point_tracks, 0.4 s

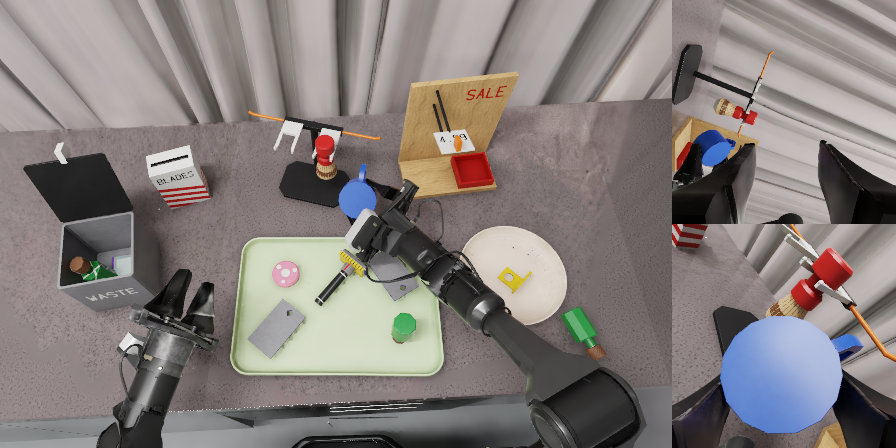R 48 -42 839, -54 -56 63, 50 -82 -29, 66. L -204 88 681, 26 -88 40, -40 -47 -78, 44. Camera 848, -2 -46 -89
0: (404.9, 239.1, 0.763)
1: (350.5, 220.1, 0.851)
2: (375.1, 180.5, 0.826)
10: (163.1, 366.6, 0.633)
11: (182.1, 275.8, 0.656)
12: (209.9, 292.1, 0.706)

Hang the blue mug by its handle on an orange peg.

0: (431.1, 229.1, 0.790)
1: (379.4, 196.5, 0.866)
2: (401.4, 165.5, 0.825)
10: (163.1, 366.6, 0.633)
11: (182.0, 275.7, 0.656)
12: (210.3, 292.4, 0.707)
